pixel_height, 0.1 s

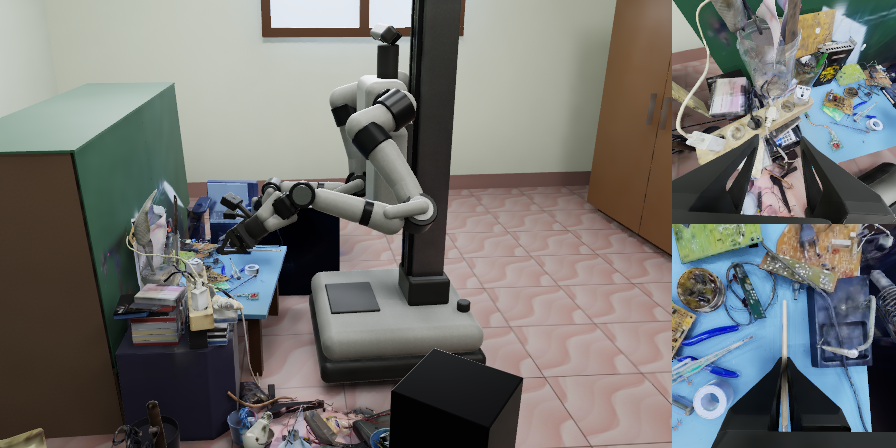R -316 788 1919, -46 89 6, 12 0 99, 6. L -275 589 1439, -75 61 25, 31 0 95, 50. Base. Camera 830, 0 34 94, 100 0 0

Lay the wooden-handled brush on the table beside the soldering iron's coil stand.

R243249038500500500494 L228247241500500500501 B500500500
